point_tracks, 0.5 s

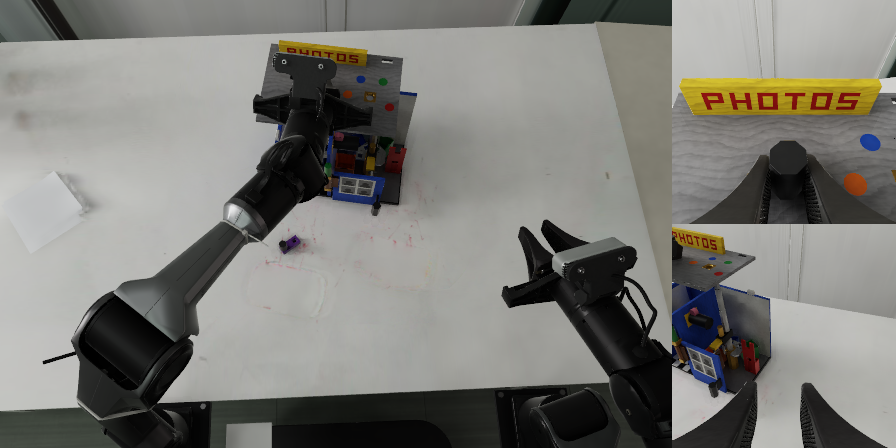R 258 14 693, -28 -70 66, 95 -28 12, 25. L -25 -202 805, 10 -63 77, 99 12 -3, 18. Camera 957, 1 -35 -94
0: (594.7, 310.5, 0.614)
1: (522.4, 239.9, 0.690)
2: (554.4, 230.1, 0.696)
10: (308.1, 127.2, 0.712)
11: (332.2, 88.9, 0.804)
12: (306.7, 86.1, 0.805)

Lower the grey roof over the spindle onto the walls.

0: (594.7, 310.7, 0.614)
1: (522.3, 240.0, 0.690)
2: (554.4, 230.1, 0.696)
10: (314.9, 131.9, 0.712)
11: (332.4, 91.2, 0.803)
12: (319.0, 89.7, 0.804)
